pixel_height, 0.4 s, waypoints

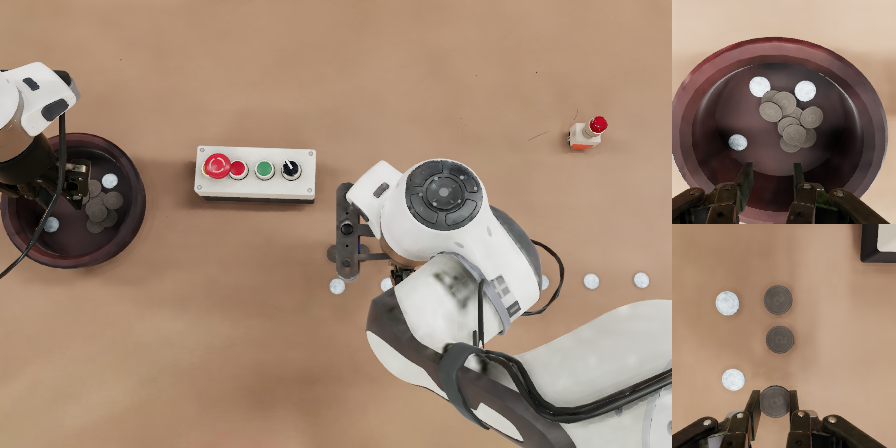R 107 846 116, -1 100 0, -1 0 100, 28. L -367 784 179, 0 97 -23, 100 1 1, 38. Camera 892, 2 98 18, 100 -2 0

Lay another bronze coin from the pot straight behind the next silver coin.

R390250037500500499473 L059200110500500500501
